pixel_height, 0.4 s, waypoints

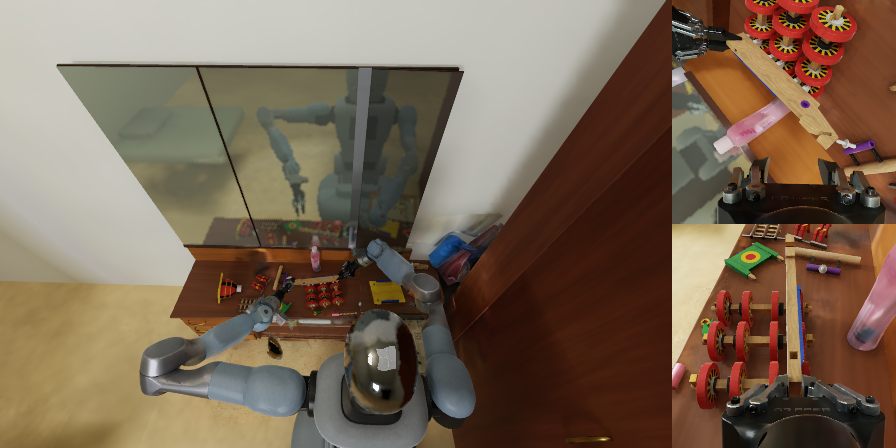R 7 1262 724, -64 76 -9, -14 0 99, 14. L -223 1167 646, 24 53 82, -66 71 -26, 54. Camera 1340, 0 75 66, 100 0 0

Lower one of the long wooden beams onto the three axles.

R338278090500500500486 L291282172500500500501
